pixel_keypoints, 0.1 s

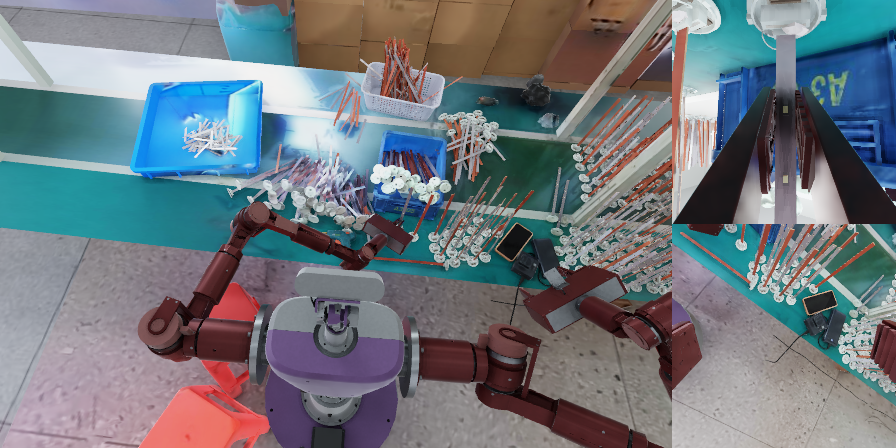R 484 137 894, 3 -12 99, 85 -52 -8, 92. L 239 -6 1435, 49 -34 81, -81 -53 27, 9. Camera 1329, 2 -47 -88

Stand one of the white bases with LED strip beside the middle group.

R736611500684605500727569500 L551516502561497501565501503
